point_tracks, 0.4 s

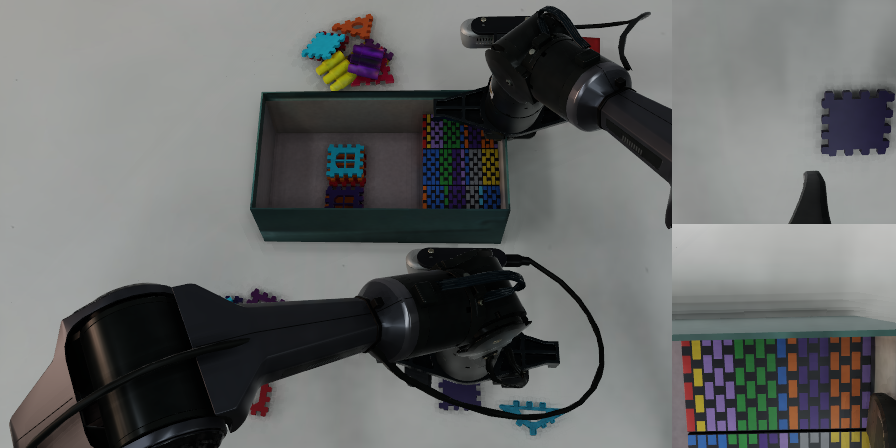R 195 -111 884, 9 17 98, 100 1 -10, 2. L 127 148 767, 9 40 91, 100 0 -10, 61. Camera 856, -8 -40 -91
0: (517.5, 93.7, 0.767)
1: (493.3, 128.7, 0.885)
2: (512.8, 128.7, 0.883)
10: (470.5, 339.0, 0.657)
11: (502.5, 371.1, 0.762)
12: (421.8, 369.2, 0.771)

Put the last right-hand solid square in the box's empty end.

0: (517.5, 93.6, 0.767)
1: (494.4, 128.7, 0.885)
2: (511.8, 128.7, 0.883)
10: (472.6, 346.6, 0.666)
11: (504.1, 377.7, 0.772)
12: (423.2, 375.9, 0.779)
